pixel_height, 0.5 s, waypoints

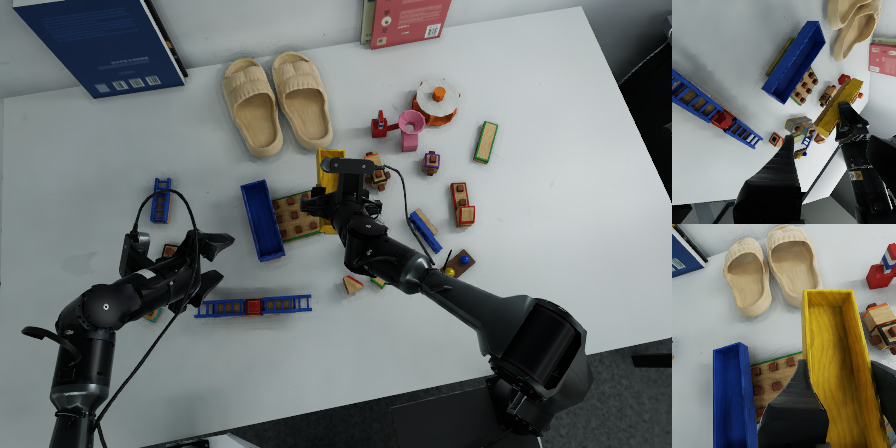R -1 803 310, -19 73 66, 98 21 4, 52. L -184 721 164, 47 73 49, 35 -66 66, 67. Camera 930, 0 96 29, 100 0 0

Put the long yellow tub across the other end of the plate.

R326201087509477480486 L219258209500500500501
